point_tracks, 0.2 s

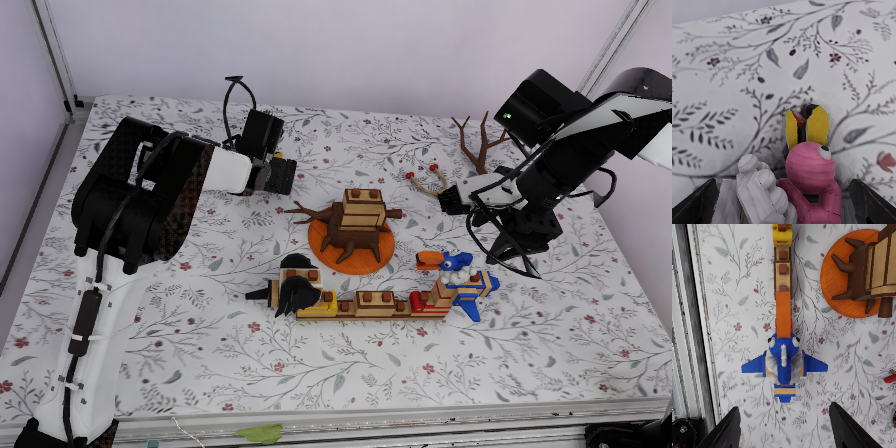R 212 21 655, -37 60 71, -8 -78 62, 65. L -152 -111 940, -6 -15 99, 97 21 9, 94. Camera 699, 15 -62 -77
0: (546.5, 182.0, 0.570)
1: (496.1, 263.9, 0.628)
2: (479.0, 215.5, 0.681)
10: (253.6, 170.8, 0.821)
11: (288.1, 175.0, 0.945)
12: (232.2, 162.5, 0.935)

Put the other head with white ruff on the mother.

0: (546.6, 181.9, 0.570)
1: (496.2, 263.9, 0.629)
2: (479.0, 215.2, 0.681)
10: (253.6, 170.7, 0.821)
11: (279.5, 173.0, 0.943)
12: (241.0, 164.3, 0.936)
